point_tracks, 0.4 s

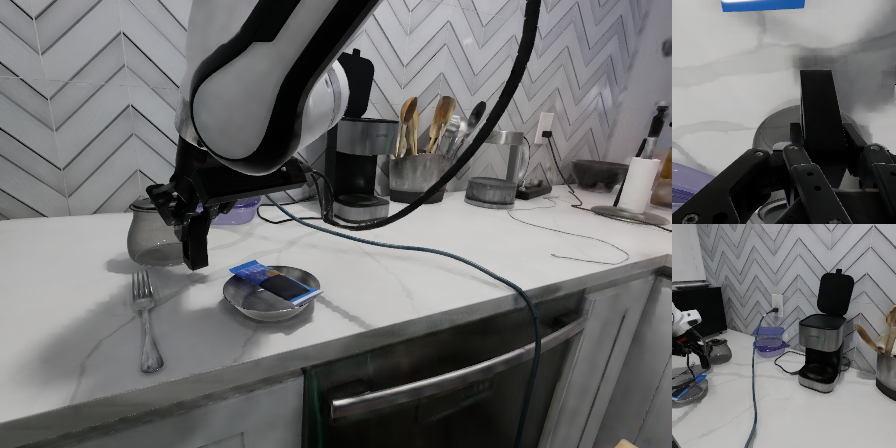R -218 8 534, -39 71 58, -68 20 -71, 28. Camera 269, 5 -95 -31
0: (206.9, 165.3, 0.464)
1: (207.4, 225.8, 0.551)
2: (177.1, 232.5, 0.517)

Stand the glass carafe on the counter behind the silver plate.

0: (201.6, 170.8, 0.479)
1: (193.9, 229.8, 0.557)
2: (181.3, 232.3, 0.543)
